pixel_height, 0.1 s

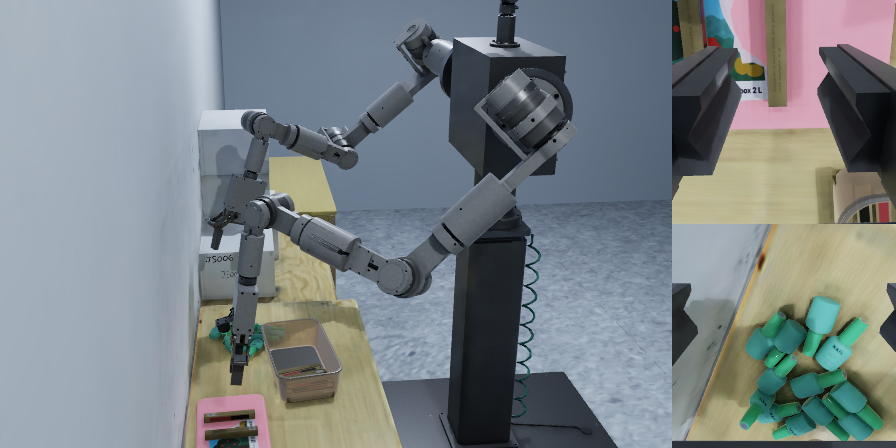R -286 795 1967, -29 93 -21, 79 36 50, 74. L -206 852 1438, -15 99 -2, -16 0 99, 34. Camera 972, 0 34 94, 100 0 0

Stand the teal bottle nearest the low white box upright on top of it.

R235272123499528491500 L236372120500500500502
